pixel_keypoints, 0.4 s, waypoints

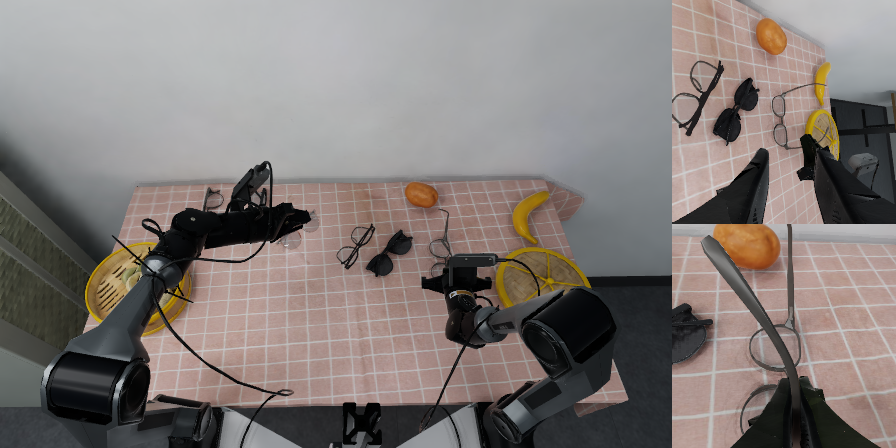R 266 96 941, 12 -43 90, 99 -1 -14, 3. L -70 -8 795, 75 -11 66, 58 -39 -72, 26. Camera 923, -1 -56 -83

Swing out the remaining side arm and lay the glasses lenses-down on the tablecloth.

R623608501612563501619563501 L410503501471486497457502503
